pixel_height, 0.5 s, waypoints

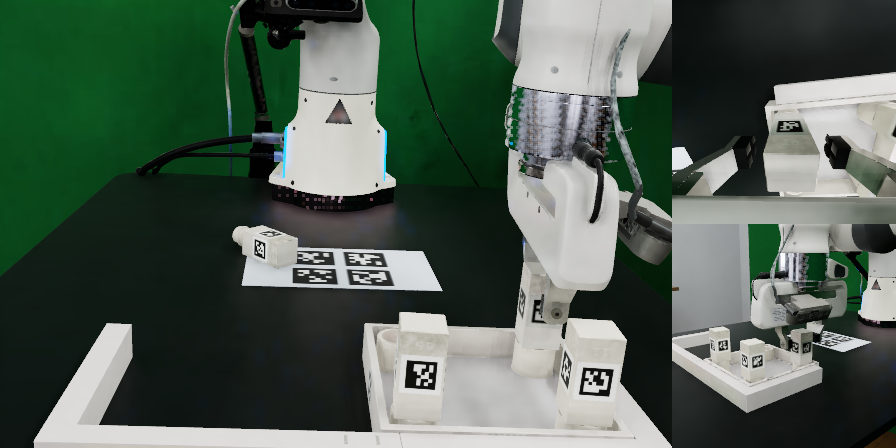R 176 211 564, 0 100 0, -6 0 -100, 58. Camera 289, 1 28 96, 100 -5 0

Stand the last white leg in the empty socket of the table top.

R545289078500425500501
